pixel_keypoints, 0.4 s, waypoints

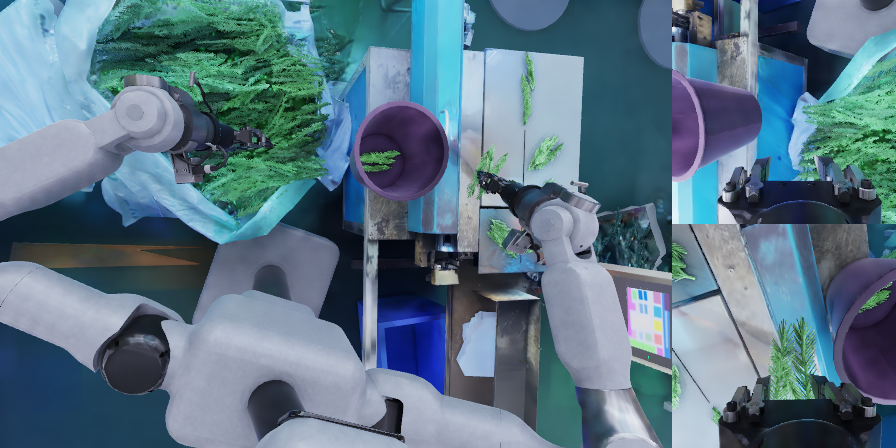R 367 -118 869, -5 -42 90, -94 -27 -18, 42. L -168 -175 798, 36 -7 93, -93 2 36, 49. Camera 1717, 18 5 -98

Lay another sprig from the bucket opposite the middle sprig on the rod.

R710462536678443529671444539 L391371500411386501440381498
